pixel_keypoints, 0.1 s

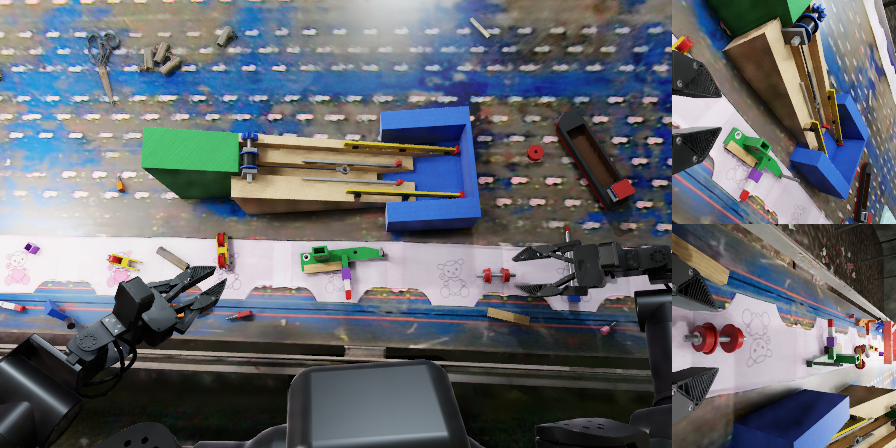R 381 103 1041, -83 14 54, -1 -97 25, 52. L -223 102 919, 60 -37 71, 69 69 -21, 27. Camera 1102, -7 -24 -97

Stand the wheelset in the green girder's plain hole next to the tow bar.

R743565501683597501679551500 L325632501389599500371569502
